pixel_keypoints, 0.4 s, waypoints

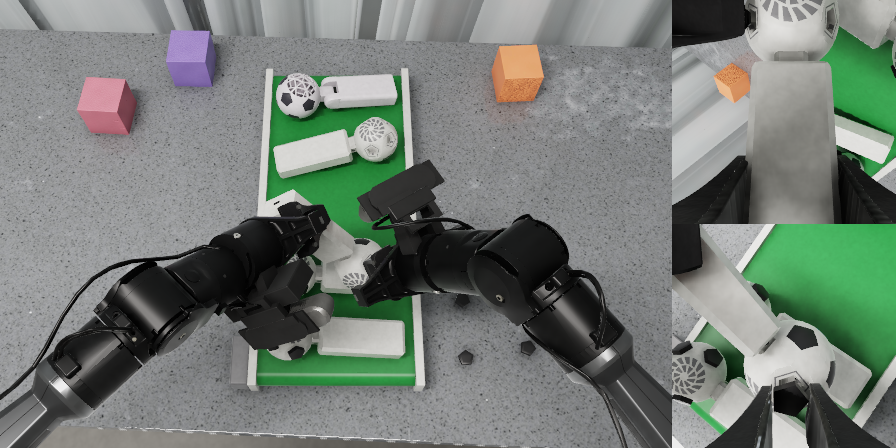R 51 45 725, -42 7 90, 80 -44 41, 18. L -37 1 706, 49 -29 82, -76 31 57, 44. Camera 850, -1 -42 -91

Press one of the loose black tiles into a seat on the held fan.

R603554505532569507555549504 L398559500460506483473498518
